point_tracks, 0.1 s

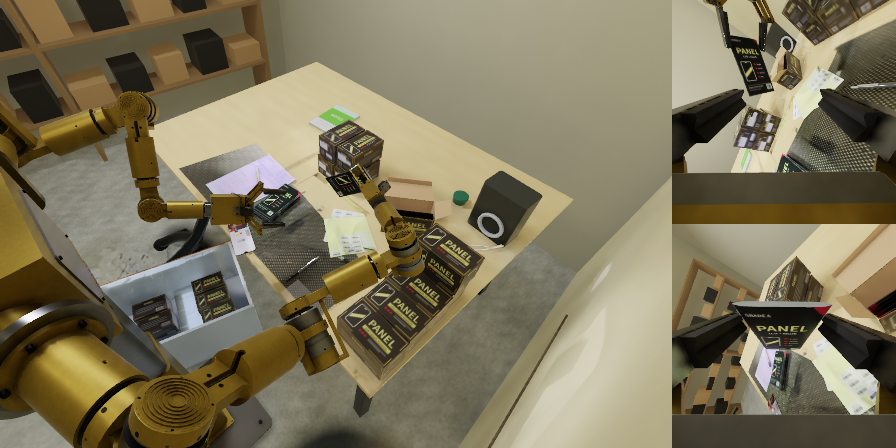R 82 -138 1072, -15 -44 89, 56 70 44, 87. L -154 -49 1080, 90 -3 43, -8 97 25, 90. Camera 983, 0 -65 -76
0: (371.9, 193.2, 0.966)
1: (353.2, 165.8, 1.048)
2: (371.3, 192.3, 1.096)
10: (247.6, 208.9, 1.029)
11: (285.9, 225.2, 1.094)
12: (287.4, 190.9, 1.067)

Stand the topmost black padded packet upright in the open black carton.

0: (380.4, 187.9, 0.959)
1: (363.2, 162.8, 1.047)
2: (384.0, 183.6, 1.083)
10: (247.7, 208.9, 1.029)
11: (285.9, 225.4, 1.094)
12: (287.5, 190.6, 1.066)
